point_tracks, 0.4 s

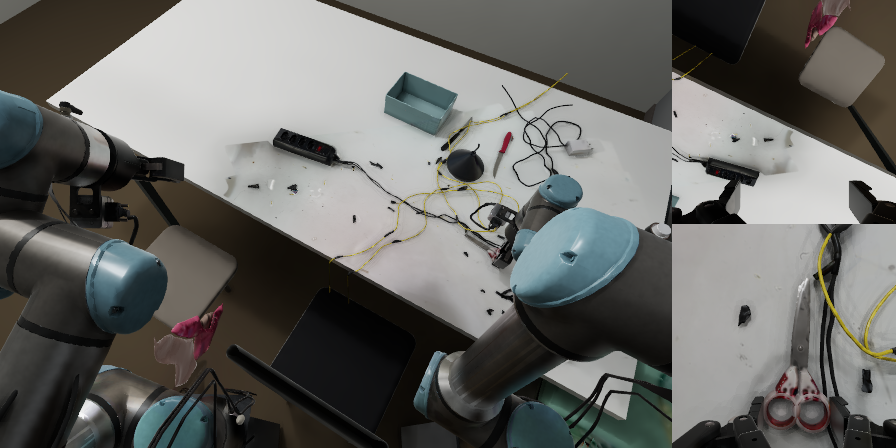R 446 85 1034, -1 49 87, 57 -71 41, 57. L -309 -81 641, 1 1 100, -100 -3 1, 88. Camera 952, 2 -49 -87
0: (520.8, 235.0, 0.930)
1: (495.8, 266.6, 1.018)
2: (507.2, 245.2, 1.050)
10: (108.0, 163.5, 0.521)
11: (119.1, 174.7, 0.641)
12: (183.3, 176.4, 0.641)

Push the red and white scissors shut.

0: (521.4, 234.5, 0.929)
1: (497.3, 264.4, 1.020)
2: (506.9, 246.4, 1.047)
